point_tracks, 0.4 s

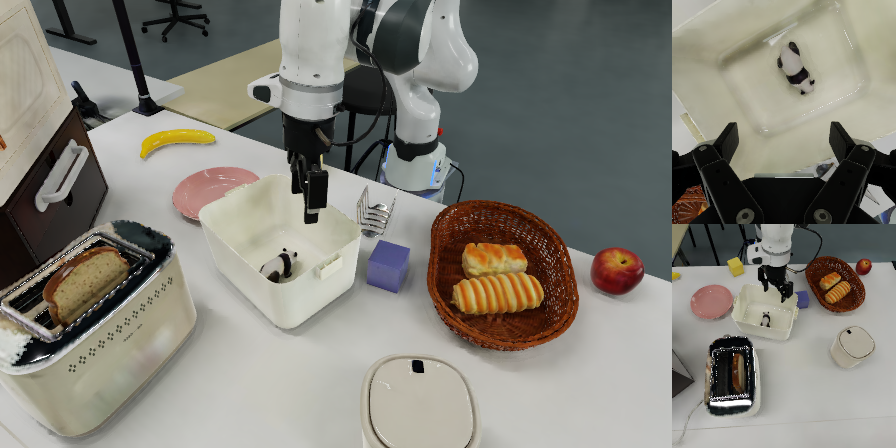R -52 -28 747, -9 80 60, -29 -59 75, 84. Camera 626, 0 -76 -65
0: (308.1, 140.6, 0.675)
1: (312.1, 225.7, 0.708)
2: (296.9, 189.7, 0.786)

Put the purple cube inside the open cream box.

0: (355.1, 123.5, 0.650)
1: (350.9, 212.4, 0.683)
2: (348.5, 175.7, 0.764)
